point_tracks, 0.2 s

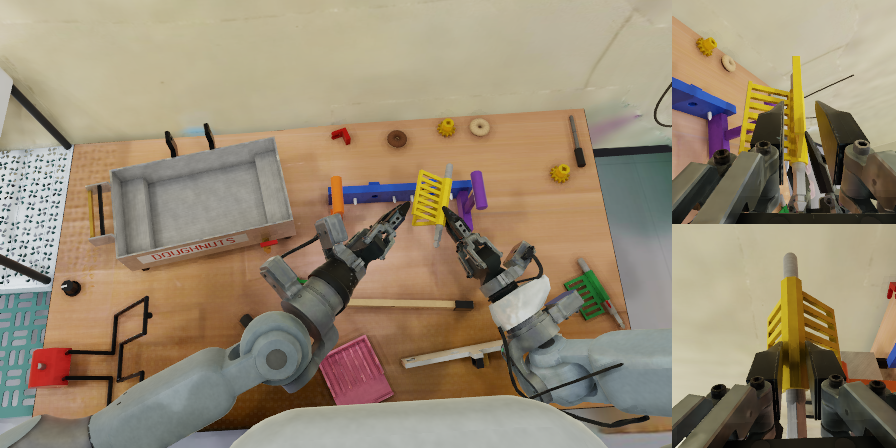R 181 -17 841, -54 -81 24, -2 29 96, 16. L 104 -25 810, 63 -65 44, 43 -18 -88, 20. Camera 965, 0 -38 -92
0: (490.5, 274.1, 0.812)
1: (448.3, 210.2, 0.824)
2: (443.5, 217.0, 0.858)
10: (355.4, 259.6, 0.758)
11: (408.6, 205.7, 0.792)
12: (394.8, 211.0, 0.828)

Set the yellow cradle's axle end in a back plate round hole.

0: (490.1, 273.6, 0.812)
1: (446.9, 211.1, 0.831)
2: (444.2, 215.0, 0.850)
10: (355.4, 259.4, 0.758)
11: (408.5, 205.7, 0.793)
12: (394.9, 210.9, 0.828)
